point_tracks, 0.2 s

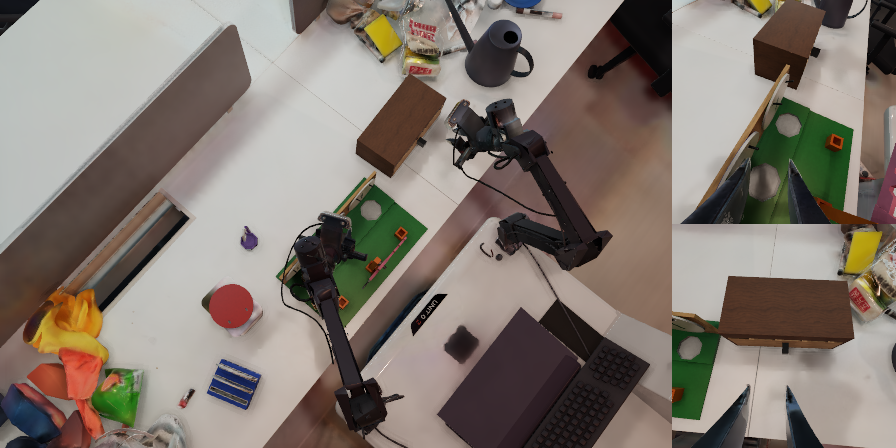R 294 -217 1368, -53 -17 83, 57 -80 20, 28. L 18 15 1366, 34 -58 74, 94 27 -22, 29. Camera 1498, 0 -24 -97
0: (490.7, 139.3, 1.269)
1: (448.7, 144.4, 1.363)
2: (458.7, 129.7, 1.373)
10: (326.0, 260.0, 1.277)
11: (352.4, 232.5, 1.360)
12: (333.8, 227.2, 1.371)

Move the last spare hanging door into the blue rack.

0: (490.6, 139.3, 1.269)
1: (448.6, 144.7, 1.363)
2: (458.8, 129.6, 1.373)
10: (327.6, 246.5, 1.288)
11: (355.4, 222.1, 1.370)
12: (341.3, 215.8, 1.379)
